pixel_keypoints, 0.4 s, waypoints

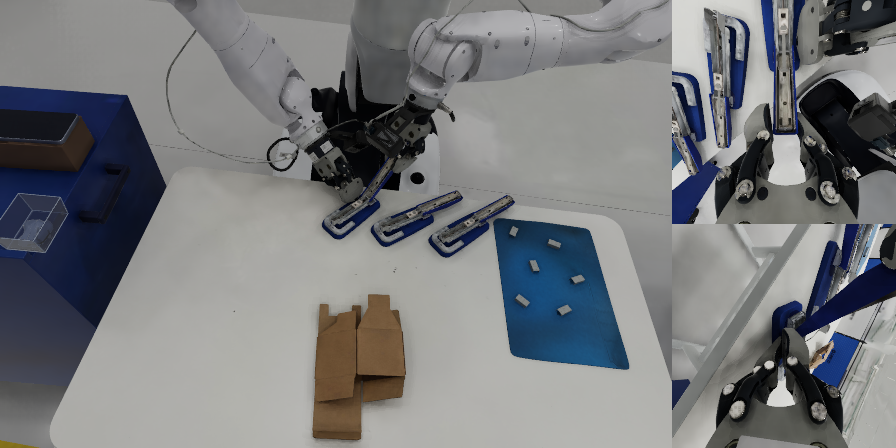R 38 -59 926, 57 80 19, 47 -13 -87, 0. L 124 -128 905, -27 73 63, -67 -61 42, 26. Camera 729, 3 -59 -81

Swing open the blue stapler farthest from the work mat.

R484392507512462510518459510 L580351535553416529566430533
